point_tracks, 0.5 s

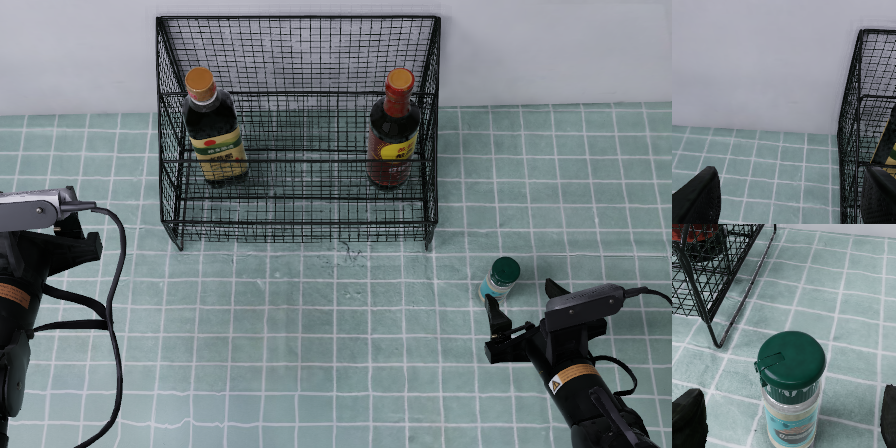R 229 91 952, -22 -58 78, 97 -23 10, 73. L -294 -20 758, -8 -65 76, 100 -8 4, 59. Camera 1033, 0 -38 -93
0: (565.6, 368.7, 0.858)
1: (485.8, 306.6, 0.947)
2: (557.1, 288.6, 0.956)
10: (6.1, 290.8, 0.667)
11: (76.1, 200.3, 0.759)
12: (-5.2, 207.0, 0.756)

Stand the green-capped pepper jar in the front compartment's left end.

0: (545.9, 335.4, 0.898)
1: (485.7, 274.5, 0.988)
2: (524.6, 264.8, 0.994)
10: (6.6, 289.4, 0.667)
11: (76.9, 199.1, 0.759)
12: (-5.4, 205.8, 0.756)
